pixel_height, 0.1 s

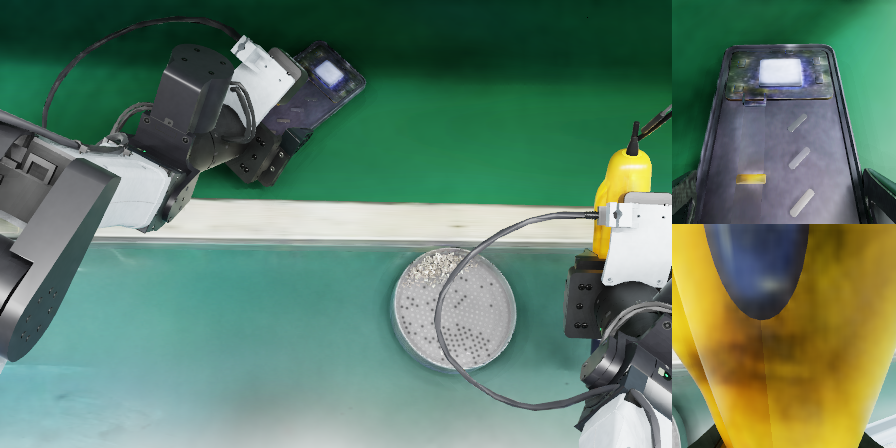R 372 740 265, 20 67 71, 97 -23 -6, 39. L 59 845 458, 60 54 59, 71 -3 -71, 80. Camera 865, 14 92 36, 99 -15 0

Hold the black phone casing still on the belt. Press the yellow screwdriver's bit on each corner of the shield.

R604258112506496499461 L273109008504496500459
